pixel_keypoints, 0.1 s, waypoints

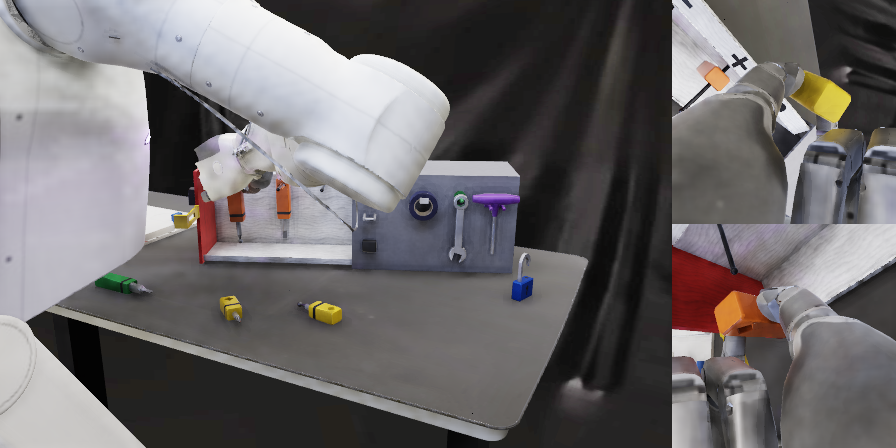R -166 -58 1041, -1 8 100, 100 -1 1, 21, tips -42 -85 195, -39 -113 194, -23 -77 97, -3 -80 91, 15 -86 82. L -80 -210 1131, 0 44 90, 100 -8 4, 22, tips -41 84 196, -41 114 196, -20 77 100, 0 78 93, 19 82 85. Camera 397, 0 -96 -29

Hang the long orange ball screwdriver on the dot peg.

R461447523459464521471463521m500500500l500500500 L451258500461325499450326500t500500500i500500500
